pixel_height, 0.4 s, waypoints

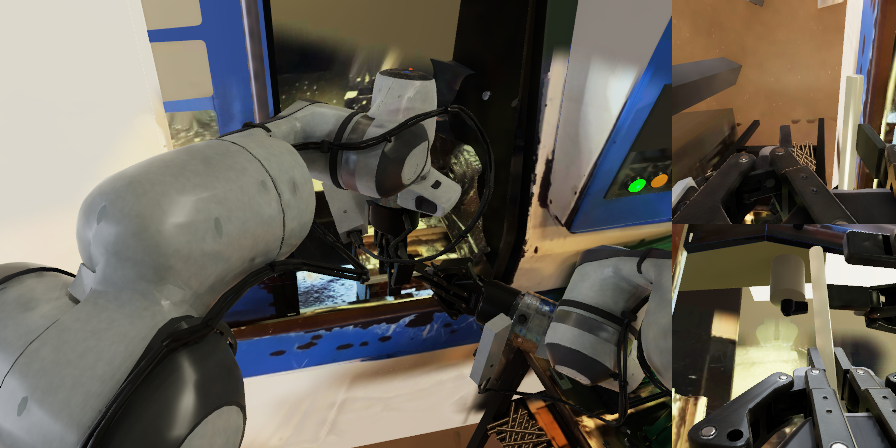R 146 655 531, -81 8 58, -2 -99 10, 12. L 89 637 500, 0 98 -18, -20 18 96, 50. Camera 966, 0 71 70, 100 0 0

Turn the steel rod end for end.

R422276318502497501488 L395281316498501495499
